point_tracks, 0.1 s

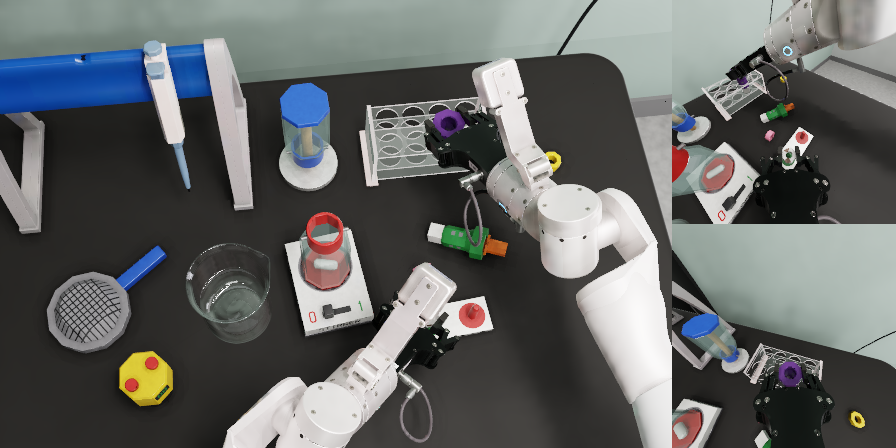R 142 -125 1028, -38 -53 76, 90 -40 17, 39. L 111 109 978, 52 -36 78, 78 58 -25, 23. Camera 1007, 0 -39 -92
0: (500.1, 170.6, 0.937)
1: (428.7, 133.1, 1.023)
2: (469.9, 115.4, 1.033)
10: (381.3, 364.3, 0.884)
11: (443.4, 326.2, 0.973)
12: (414.2, 304.2, 0.983)

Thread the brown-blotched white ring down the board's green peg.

0: (497.1, 176.9, 0.953)
1: (430.8, 138.1, 1.039)
2: (463.7, 124.0, 1.048)
10: (382.0, 363.4, 0.895)
11: (439.4, 323.1, 0.985)
12: (417.9, 306.8, 0.993)
